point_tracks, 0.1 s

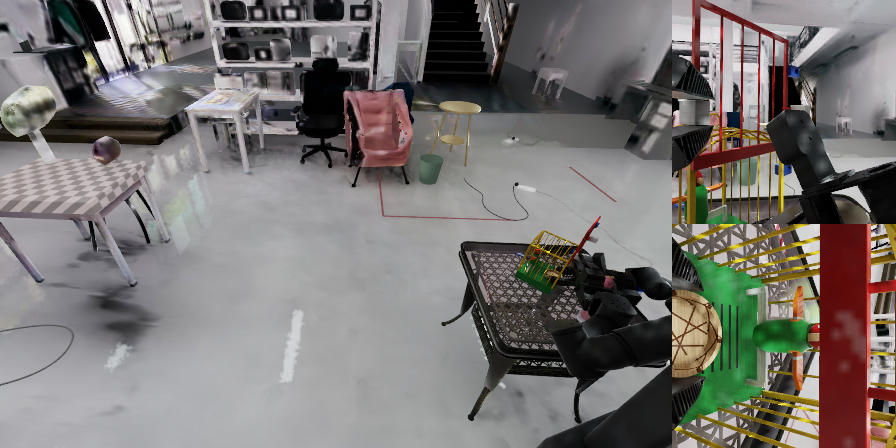R 969 225 1386, -60 -4 80, 75 -39 54, 68. L 942 135 1192, 33 -56 76, 0 81 59, 22. Camera 1055, 0 -81 -59
0: (586.1, 279.2, 1.289)
1: (549.0, 279.2, 1.362)
2: (556.3, 269.8, 1.409)
10: (590.1, 280.7, 1.101)
11: (578.3, 263.0, 1.205)
12: (583.3, 254.9, 1.180)

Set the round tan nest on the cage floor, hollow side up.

0: (584.1, 278.1, 1.295)
1: (549.0, 275.8, 1.380)
2: (552.9, 270.9, 1.404)
10: (590.1, 280.7, 1.101)
11: (579.5, 260.9, 1.198)
12: (582.0, 257.1, 1.187)
